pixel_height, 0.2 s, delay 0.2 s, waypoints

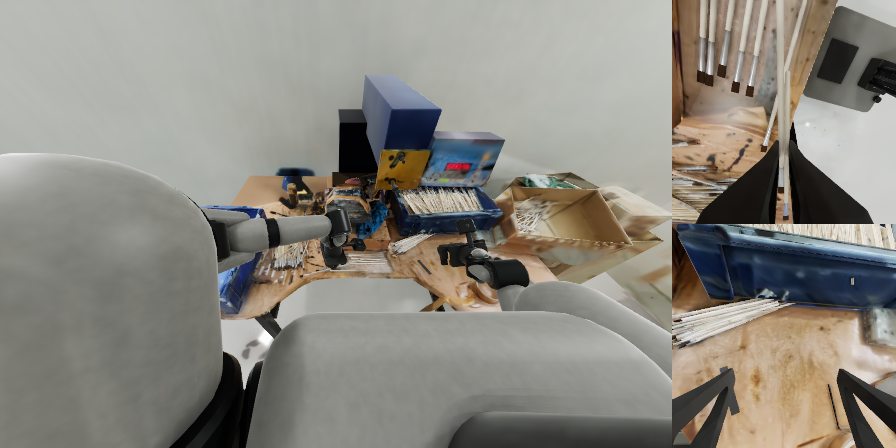R 409 528 395, 10 64 76, 98 -19 3, 90. L -8 587 359, -1 100 -3, 28 -3 -96, 8. Base. Camera 643, 0 72 70, 100 0 0

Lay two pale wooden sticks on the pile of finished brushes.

R453248115500500500501 L311266056501485500492 B500500500
